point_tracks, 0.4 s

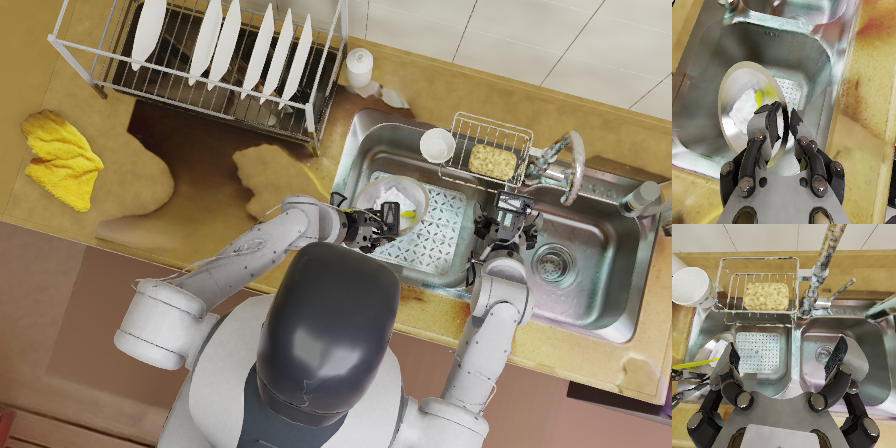R 343 -29 1674, 18 -69 70, 97 23 -2, 121. L 116 22 1797, 77 9 63, -1 99 -13, 11. Camera 1831, 0 -15 -99
0: (504.9, 252.4, 1.590)
1: (472.8, 201.7, 1.676)
2: (541.5, 217.8, 1.672)
10: (347.4, 229.4, 1.721)
11: (389.8, 241.3, 1.795)
12: (389.8, 226.8, 1.799)

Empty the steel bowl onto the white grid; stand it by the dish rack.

10: (364.4, 232.6, 1.759)
11: (406.1, 244.6, 1.830)
12: (405.7, 235.8, 1.835)
